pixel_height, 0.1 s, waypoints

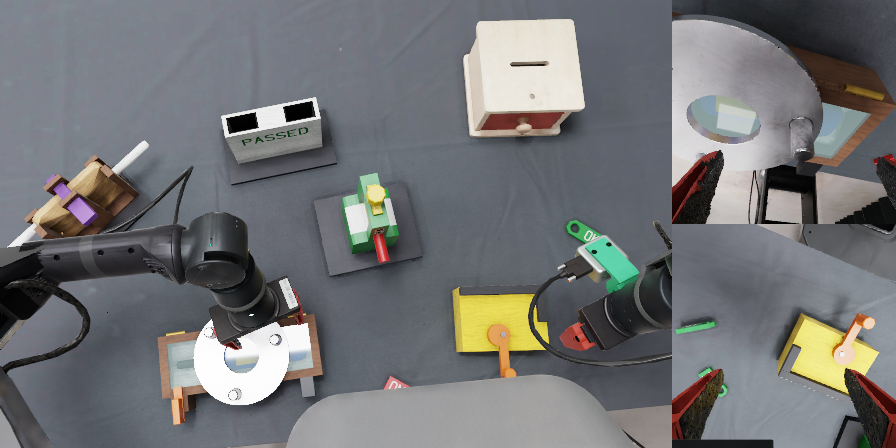R 333 734 38, 1 100 -8, -90 -3 -43, 98. L -93 820 29, 14 94 -32, 92 0 40, 83. Camera 921, 0 98 22, 100 0 0

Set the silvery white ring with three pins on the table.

R606325186 L270335098500500500466
